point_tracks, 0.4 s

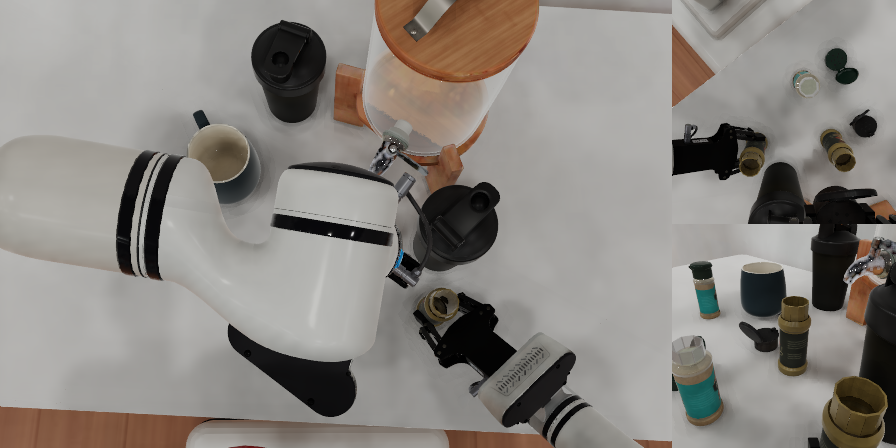R 126 108 836, -55 -47 70, 76 -63 17, 36. L 39 21 635, 13 3 99, -79 -60 13, 40. Camera 865, 3 -24 -97
0: (506.4, 369.7, 0.753)
1: (420.5, 325.1, 0.831)
2: (453.1, 295.8, 0.841)
10: (366.0, 246.0, 0.517)
11: (352.2, 227.4, 0.639)
12: (402.5, 265.2, 0.632)

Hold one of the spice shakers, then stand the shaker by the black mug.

0: (504.2, 365.5, 0.732)
1: (427.0, 310.4, 0.814)
2: (439.0, 299.6, 0.817)
10: (365.9, 245.6, 0.517)
11: (368.7, 239.7, 0.637)
12: (385.6, 252.4, 0.634)
